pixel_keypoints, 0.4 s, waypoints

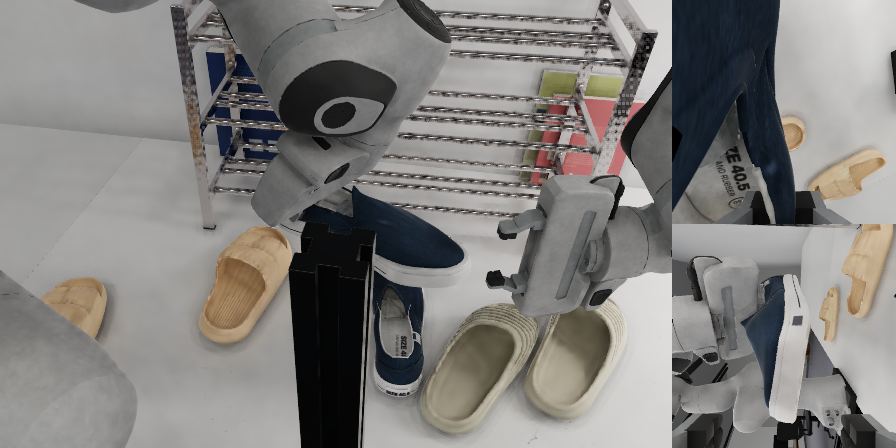R 197 37 696, -99 10 -12, 0 77 64, 66. L -42 -21 727, -44 60 67, -58 38 -72, 11. Camera 704, 0 -77 -64

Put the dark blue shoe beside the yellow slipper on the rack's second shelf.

R711532498621509499611585494 L508375501460479506471471495
